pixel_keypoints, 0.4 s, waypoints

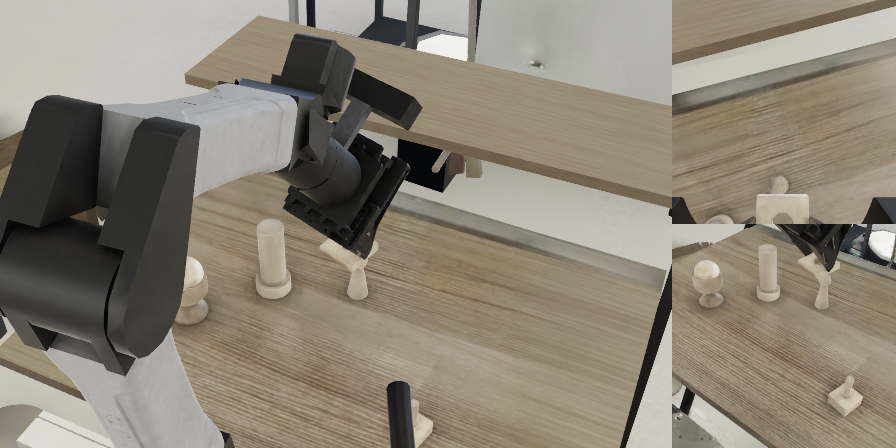R 10 17 893, 40 26 88, 75 46 -48, 42. Camera 696, 0 -76 -65

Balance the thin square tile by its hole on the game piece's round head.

R454484508497527496512539518
